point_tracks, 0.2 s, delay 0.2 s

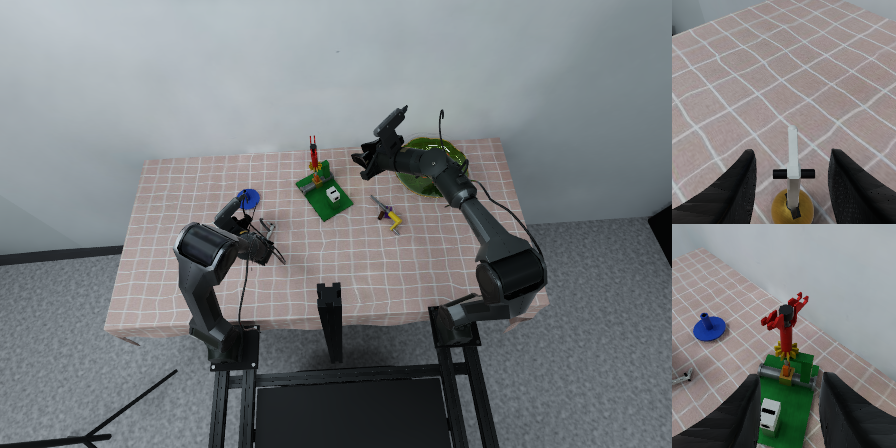R 63 -175 887, -66 -25 71, 64 -69 35, 32. L -342 12 1052, -69 -24 68, 61 -70 37, 37. Camera 1011, -2 -46 -89
0: (399.3, 159.2, 0.802)
1: (354.8, 160.0, 0.878)
2: (367.6, 147.1, 0.896)
10: (240.3, 238.8, 0.970)
11: (226.6, 221.3, 1.063)
12: (212.4, 234.9, 1.041)

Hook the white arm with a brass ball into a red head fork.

0: (399.3, 159.2, 0.802)
1: (354.8, 160.0, 0.878)
2: (367.6, 147.0, 0.896)
10: (239.7, 238.5, 0.973)
11: (226.9, 221.1, 1.067)
12: (212.4, 235.0, 1.046)
